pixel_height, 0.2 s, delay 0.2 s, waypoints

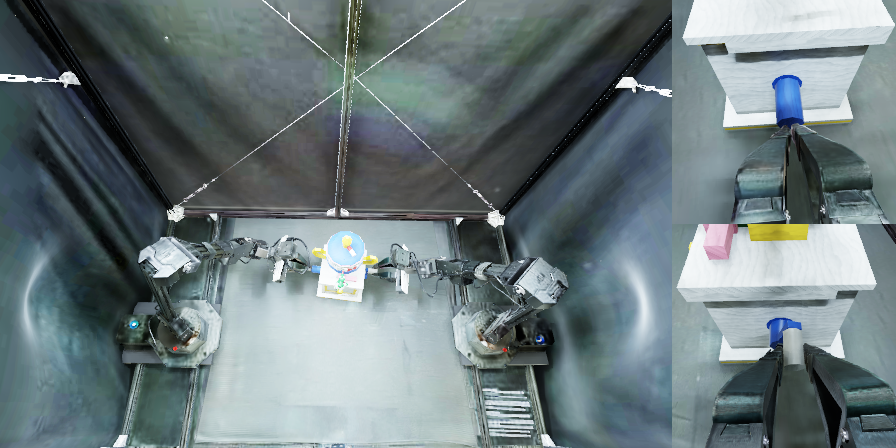R 166 1146 417, -87 49 10, 11 -1 99, 14. L -53 1167 436, 86 50 -11, -13 0 -99, 0. Camera 1236, 3 89 46, 100 -3 0

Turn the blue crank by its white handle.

R375270085500502498486 L308267070500499500500
